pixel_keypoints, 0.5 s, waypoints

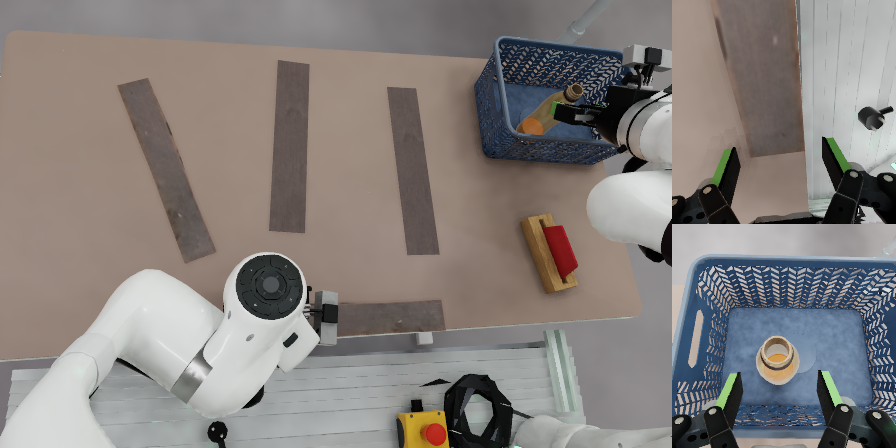R 441 -212 922, -18 -38 91, 98 1 20, 74. L -140 166 814, -21 32 93, 6 95 -31, 81. Camera 857, 20 -31 -93

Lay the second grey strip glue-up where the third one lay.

R816417409746434433770430425 L418637517415692519415613511
